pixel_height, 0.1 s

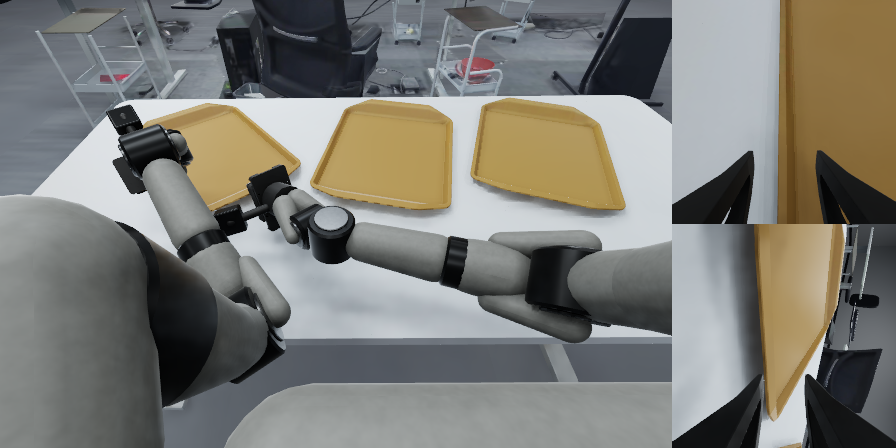R -155 419 490, -57 41 72, -24 -91 33, 25. L -378 412 541, -48 62 62, 79 0 61, 39. Base. Camera 490, -1 72 69, 100 1 0

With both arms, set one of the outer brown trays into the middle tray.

R260193063500500498501 L153173075500500500501
